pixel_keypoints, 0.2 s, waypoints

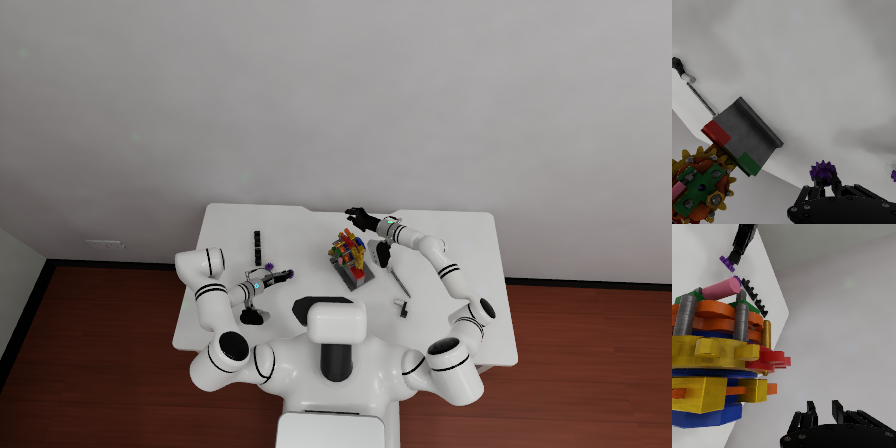R 46 -29 1311, -70 -29 65, -26 -74 -62, 23. L -173 172 1377, 54 -18 82, -82 10 57, 15. Camera 1373, -2 -50 -87

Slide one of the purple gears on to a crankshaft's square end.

R541503500515496502512477498 L431593500454574493457573498
